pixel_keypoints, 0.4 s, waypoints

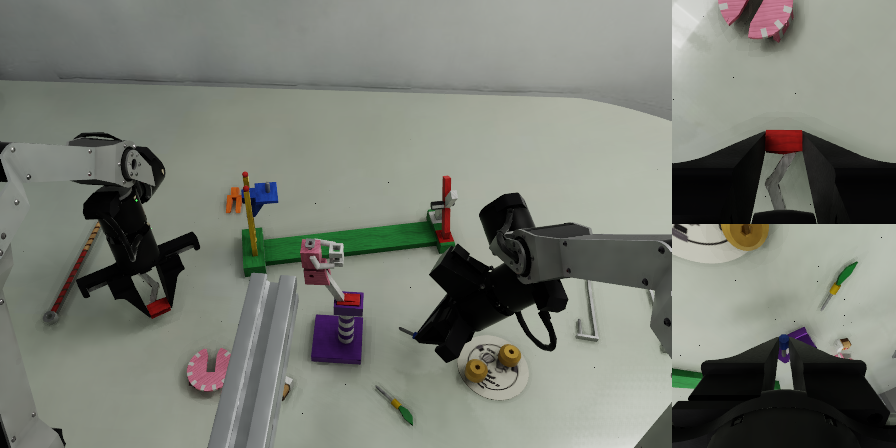R 120 150 724, -56 50 66, -47 47 -75, 9. L -263 120 786, 10 82 57, -83 39 -40, 30. Camera 708, 0 -67 -75

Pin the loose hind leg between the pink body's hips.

R663625457581651446574657452 L313532485319596533331588518
